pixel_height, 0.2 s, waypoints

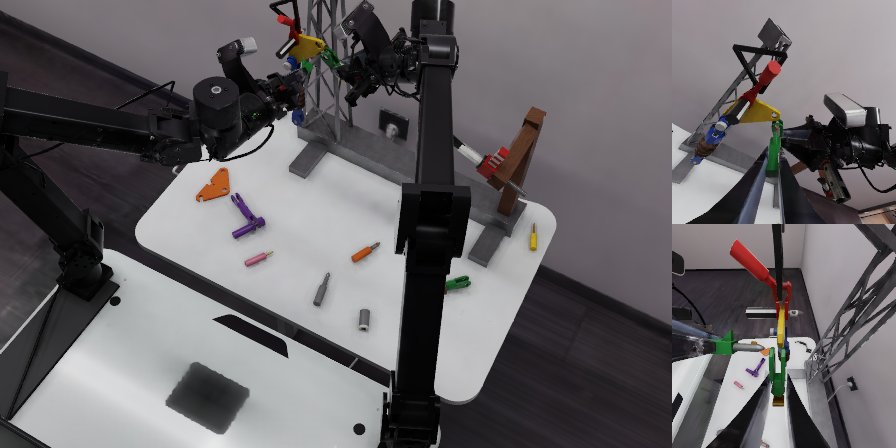R 12 873 917, -75 48 45, 52 0 86, 15. L -55 848 876, 61 6 79, 60 -69 -41, 12. Camera 1233, 0 82 57, 100 0 0

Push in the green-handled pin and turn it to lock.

R341070355498501499485 L295072386500495499488
